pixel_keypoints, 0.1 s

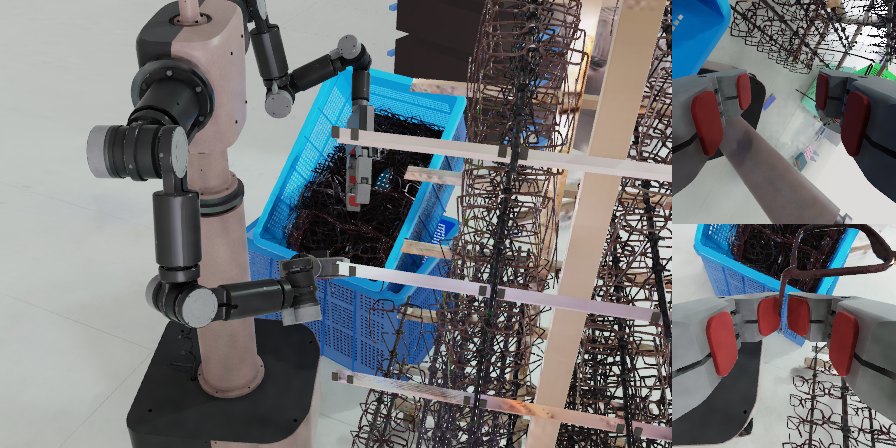R -15 120 1869, 15 10 98, 99 -2 -15, 9. L 59 -54 2025, -3 98 -21, 21 -20 -96, 74. Camera 1821, 0 -83 -56

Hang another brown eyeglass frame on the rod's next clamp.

R487573495493575495501575496 L525405501528464504519473504
